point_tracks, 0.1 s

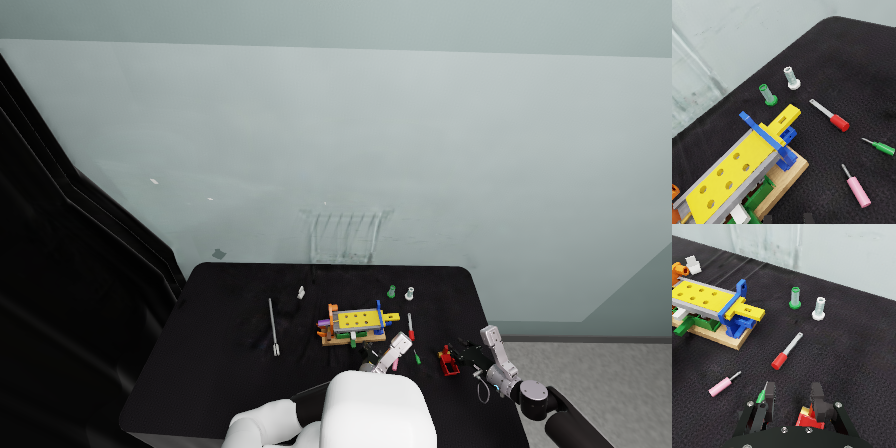R 379 382 1047, -43 -23 87, 88 -32 35, 33. L 122 407 1077, 21 -10 97, 75 66 -9, 30. Camera 1197, 3 -70 -71
0: (488.6, 369.0, 0.943)
1: (450.3, 349.4, 1.038)
2: (463.0, 341.8, 1.057)
10: (369.8, 369.5, 0.960)
11: (379.6, 355.5, 1.075)
12: (368.0, 344.8, 1.079)

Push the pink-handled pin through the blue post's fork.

0: (488.5, 369.0, 0.943)
1: (450.3, 349.5, 1.038)
2: (463.0, 341.8, 1.057)
10: (378.5, 376.2, 0.958)
11: (388.4, 362.0, 1.071)
12: (375.6, 352.2, 1.078)
